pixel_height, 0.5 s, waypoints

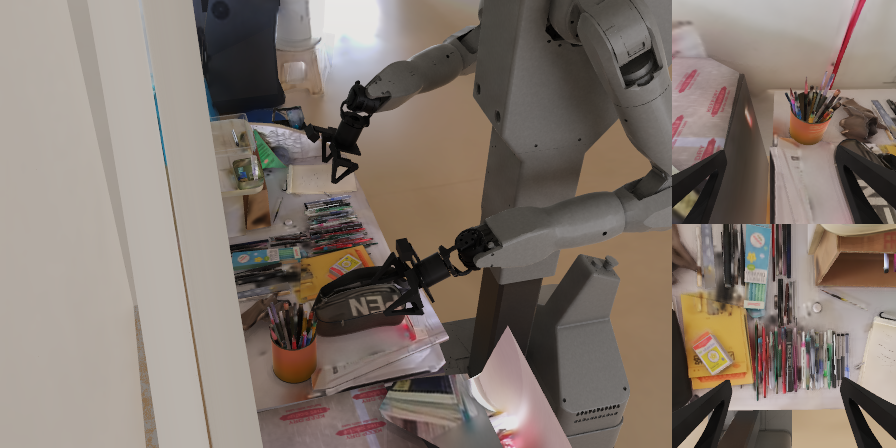R -13 1250 1727, -39 92 -10, -24 1 97, 89. L 97 1217 1236, -88 44 -20, -23 0 97, 89. Base. Head 0 31. Camera 1469, 0 64 77, 100 0 0

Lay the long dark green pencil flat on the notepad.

R331169219 L383296251500500500499 B522510505
